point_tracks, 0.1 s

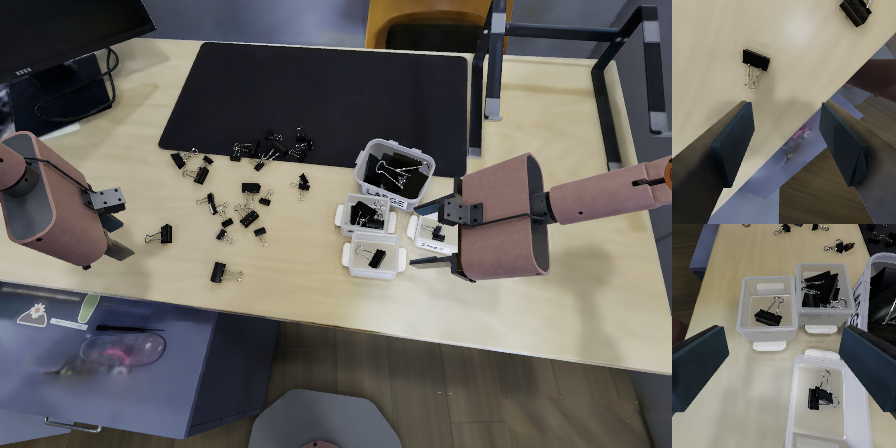R 126 18 518, -64 21 74, 15 -91 39, 77. L -317 21 515, 7 41 91, 52 77 -38, 45. Camera 569, -6 -40 -91
0: (504.9, 217.8, 0.429)
1: (421.0, 268.1, 0.499)
2: (424.9, 206.4, 0.537)
10: (50.4, 199.5, 0.406)
11: (123.1, 256.6, 0.503)
12: (110.3, 221.2, 0.527)

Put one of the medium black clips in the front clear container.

0: (508.3, 236.9, 0.447)
1: (416.1, 277.6, 0.497)
2: (419.7, 214.2, 0.534)
10: (97.0, 211.2, 0.404)
11: (153.0, 268.9, 0.500)
12: (153.5, 227.7, 0.526)
